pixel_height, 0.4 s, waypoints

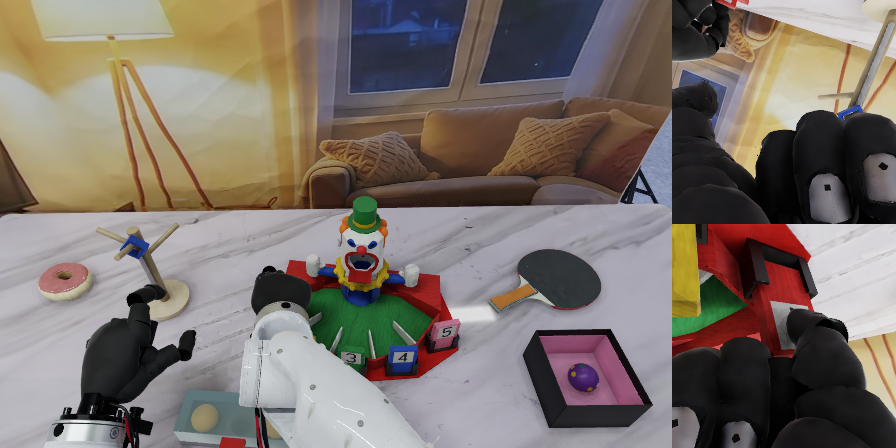R -123 622 450, -44 85 31, -52 5 -86, 8, tips -47 -119 187, -38 -134 192, -50 -116 104, -25 -109 113, -14 -106 107. L -241 520 345, 59 31 75, -63 -40 66, 56, tips -35 104 213, -20 166 217, -23 116 122, -2 109 119, 11 106 111. Camera 695, -1 69 72, 100 1 0

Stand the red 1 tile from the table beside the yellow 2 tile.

R270305065499500500492t499500500i500500500 L170321175500500500503t501501500i500500500
